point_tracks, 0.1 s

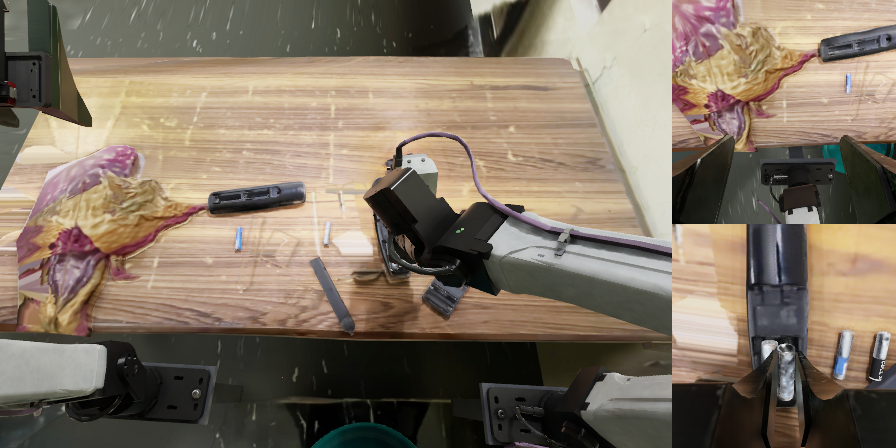R 110 30 604, -6 -18 98, 99 -11 4, 13. L -332 -125 404, 7 -2 100, 100 2 -7, 87. Camera 594, -2 -44 -90
0: (421.2, 261.6, 0.486)
1: (390.9, 242.5, 0.604)
2: (410.2, 240.3, 0.605)
10: (-89.7, 69.9, 0.284)
11: (88.5, 113.3, 0.400)
12: (-0.3, 113.6, 0.407)

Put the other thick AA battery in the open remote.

0: (422.4, 266.1, 0.484)
1: (394.5, 246.2, 0.601)
2: (406.1, 244.7, 0.602)
10: (-89.7, 70.0, 0.284)
11: (88.5, 113.5, 0.400)
12: (-0.3, 113.7, 0.407)
